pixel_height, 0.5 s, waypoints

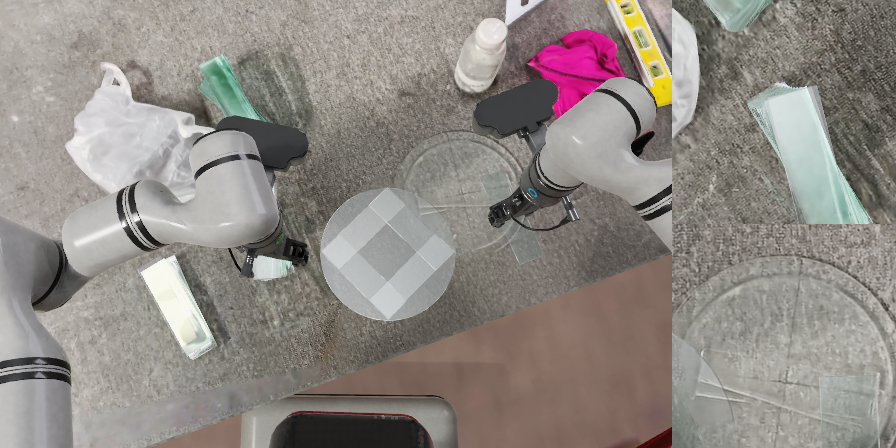R 232 835 213, 1 100 0, 93 0 36, 38. L -100 800 150, 0 100 0, 98 0 -22, 51. Camera 880, -2 97 23, 100 2 0

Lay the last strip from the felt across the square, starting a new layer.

R447222054500475500490 L192286089500451501501
